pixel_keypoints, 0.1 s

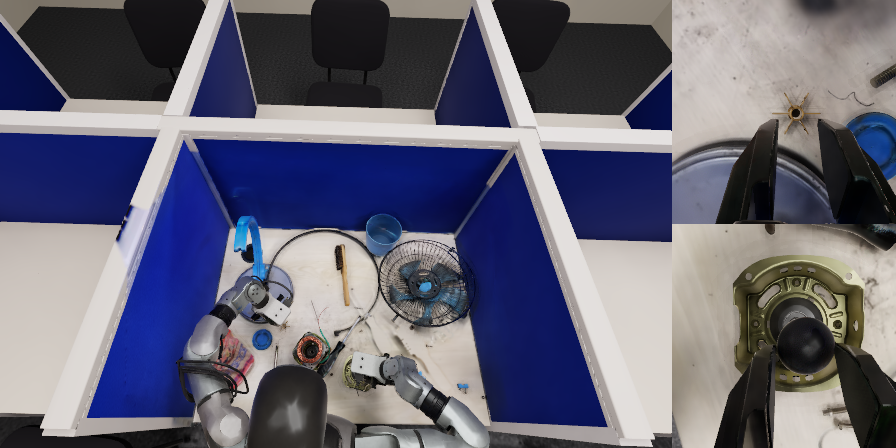R 84 406 919, -43 38 82, 23 -83 51, 32. L -167 285 985, 36 69 63, -57 70 -43, 23. Camera 1059, 1 -49 -87

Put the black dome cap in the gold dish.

R551720496526725507528714490 L423610500438654498450633502
